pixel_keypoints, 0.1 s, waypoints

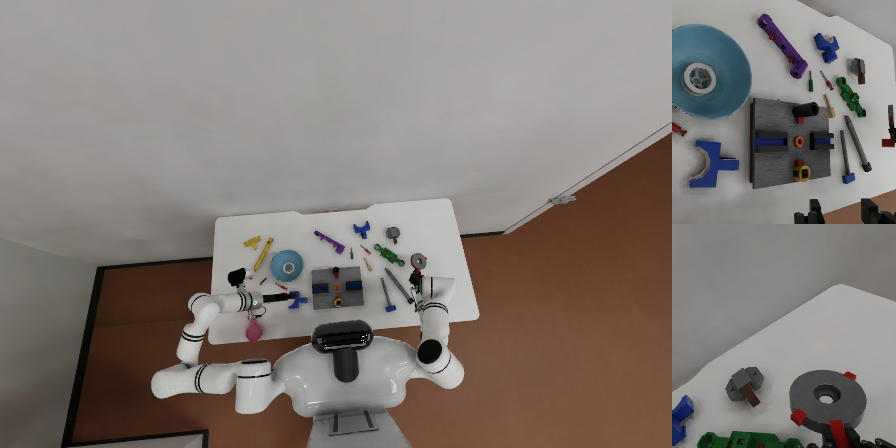R 356 214 1310, 6 -56 83, 90 39 20, 12. L -172 266 1087, 62 12 78, 77 -29 -57, 38. Camera 1396, -1 -36 -93

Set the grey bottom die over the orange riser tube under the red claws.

R581610492573575489576578489 L436623529468614515461618514
